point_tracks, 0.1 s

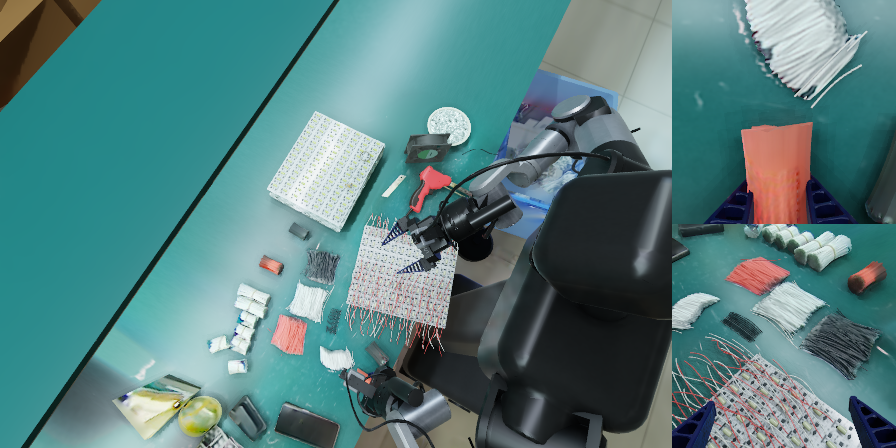R 144 86 984, -77 51 37, -45 -86 24, 80. L 83 429 1047, -33 9 94, 46 -85 25, 30. Camera 1143, 0 -28 -96
0: (432.8, 234.0, 0.939)
1: (401.7, 274.9, 0.972)
2: (382.8, 240.5, 0.996)
10: (386.3, 395.5, 0.934)
11: (370.3, 372.5, 1.053)
12: (362.3, 390.0, 1.041)

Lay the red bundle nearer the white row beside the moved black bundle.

0: (432.9, 234.1, 0.939)
1: (401.8, 275.0, 0.972)
2: (382.9, 240.6, 0.996)
10: (386.2, 394.9, 0.935)
11: (371.6, 369.1, 1.055)
12: (360.8, 392.2, 1.039)
